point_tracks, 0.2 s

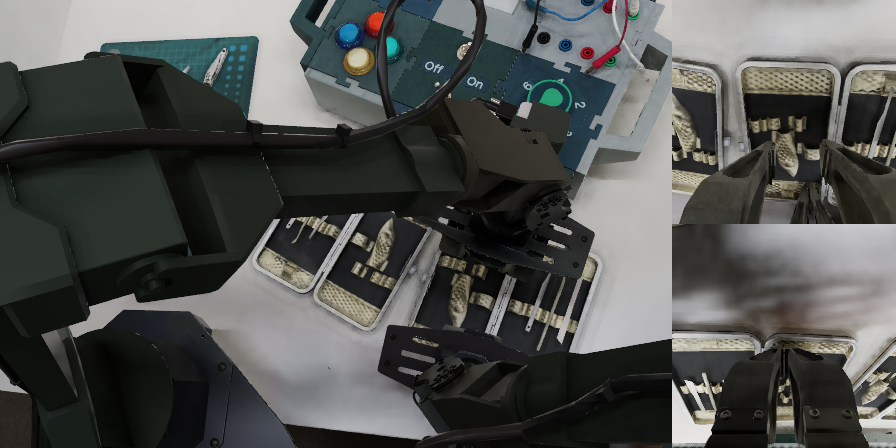R 132 125 677, 18 -1 98, -96 -22 17, 0. L 147 32 660, 6 33 94, 92 36 -18, 28. Camera 712, -18 -29 -94
0: (468.7, 374.7, 0.559)
1: (476.5, 350.2, 0.675)
2: (456.9, 345.1, 0.678)
10: (506.6, 215.1, 0.547)
11: (507.9, 265.4, 0.656)
12: (461.2, 247.7, 0.665)

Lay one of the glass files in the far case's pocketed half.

0: (471.6, 374.4, 0.561)
1: (480.2, 350.4, 0.677)
2: (460.6, 345.3, 0.681)
10: (460.2, 189.6, 0.559)
11: (470.7, 242.3, 0.667)
12: (423.9, 225.6, 0.676)
